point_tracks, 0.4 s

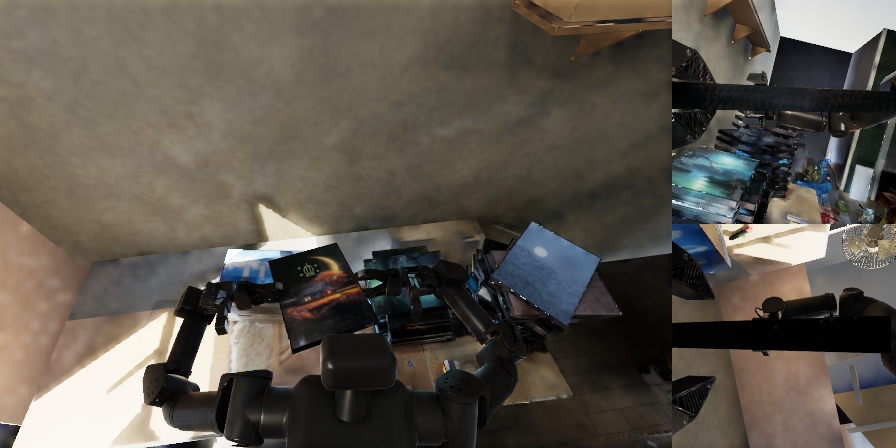R 54 202 992, -100 6 -5, -1 -78 -63, 69. L -162 221 982, 100 -7 5, 3 77 63, 21. Camera 1397, -1 -63 -78
0: (388.6, 283.1, 0.998)
1: (352.2, 294.1, 1.020)
2: (352.8, 276.4, 0.963)
10: (248.8, 295.0, 0.976)
11: (286.8, 295.8, 0.995)
12: (285.2, 287.9, 0.969)

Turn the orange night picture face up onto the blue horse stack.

0: (423.5, 288.2, 0.990)
1: (385.0, 294.2, 1.022)
2: (388.8, 276.4, 0.966)
10: (248.8, 295.0, 0.977)
11: (286.4, 293.8, 0.988)
12: (285.6, 289.9, 0.976)
